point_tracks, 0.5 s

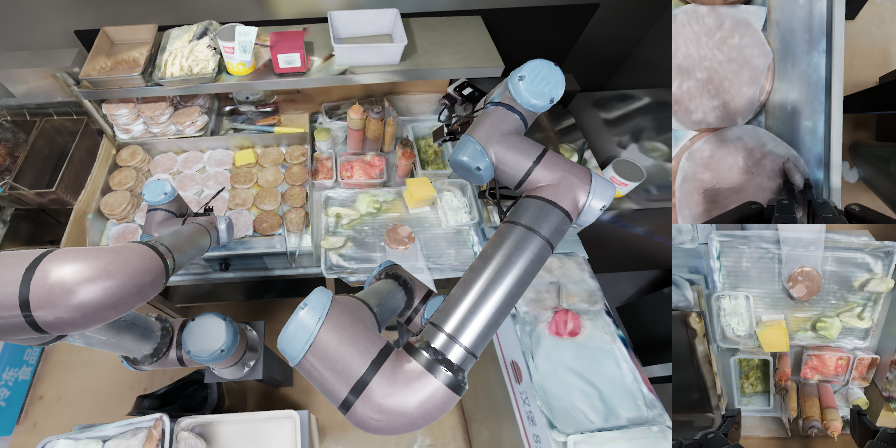R 292 -201 803, -2 1 100, -100 9 -2, 88. L -445 68 1120, 2 48 87, 6 87 -48, 9. Camera 1025, -2 -49 -87
0: (480.4, 125.0, 0.683)
1: (479.8, 138.6, 0.804)
2: (435.6, 142.2, 0.802)
10: (188.8, 227.1, 1.015)
11: (202.7, 248.0, 1.113)
12: (203.8, 240.3, 1.127)

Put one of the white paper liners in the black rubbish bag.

10: (164.6, 222.3, 0.918)
11: (182.2, 244.5, 1.018)
12: (183.7, 238.6, 1.028)
